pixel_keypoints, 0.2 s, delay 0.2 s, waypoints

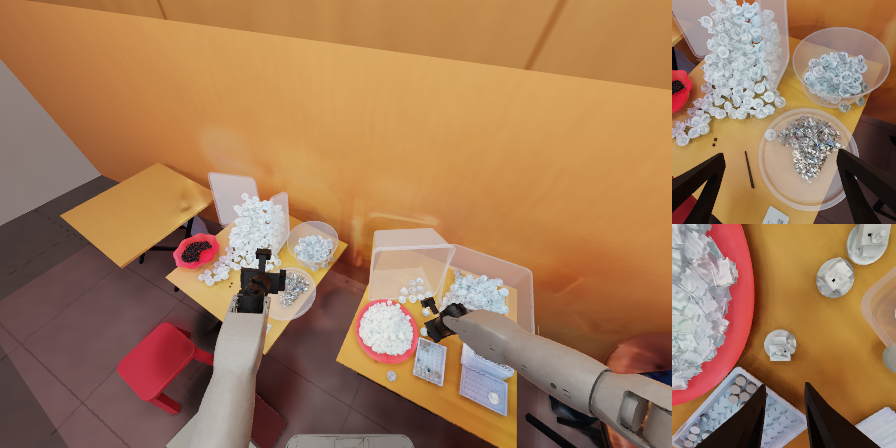R 356 398 927, -4 57 82, 93 -27 23, 30. L -230 162 846, -7 -17 98, 99 10 9, 89. Base. Camera 1015, 0 -66 -76

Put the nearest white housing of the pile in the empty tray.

R606655511587671506600661510 L424594500 B500500500
